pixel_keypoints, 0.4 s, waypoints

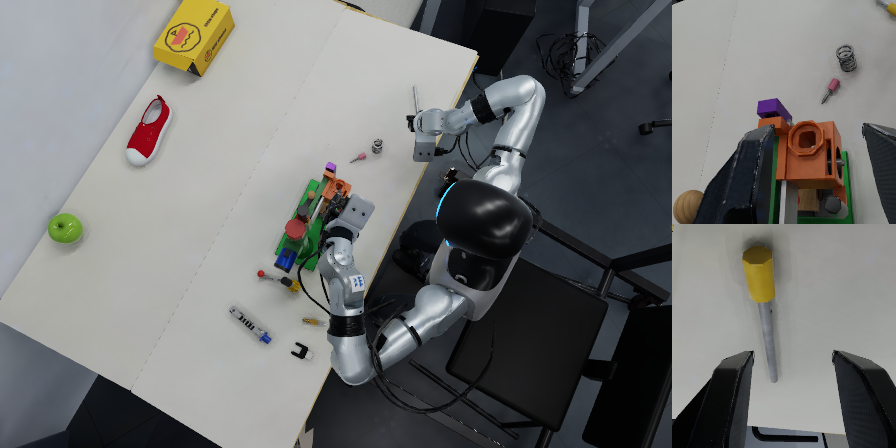R 215 -256 1177, -2 -16 99, -100 -1 -2, 34. L 25 -53 935, 16 -71 68, 87 43 25, 39. Camera 1159, 0 -24 -97

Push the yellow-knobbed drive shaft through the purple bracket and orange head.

R597364513595362510578362511 L503525496525470497498450494
